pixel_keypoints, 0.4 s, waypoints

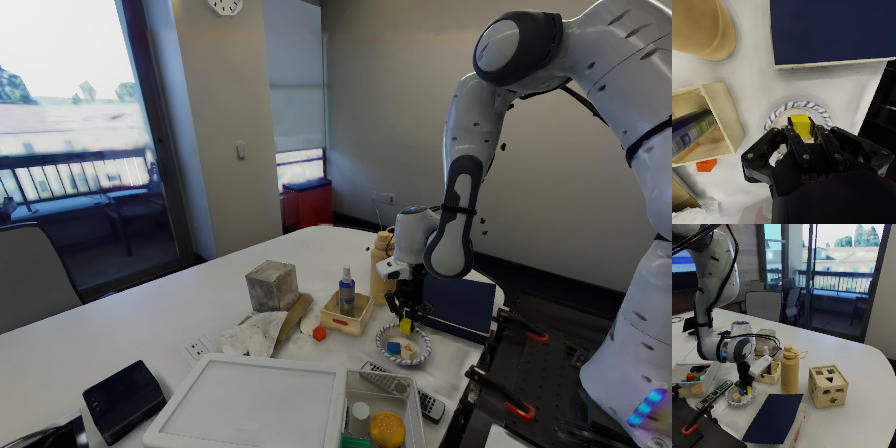R 204 289 807, 4 94 34, 81 17 -56, 31. Camera 625, -2 -93 -36

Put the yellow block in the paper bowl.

R573609509565659499572663521
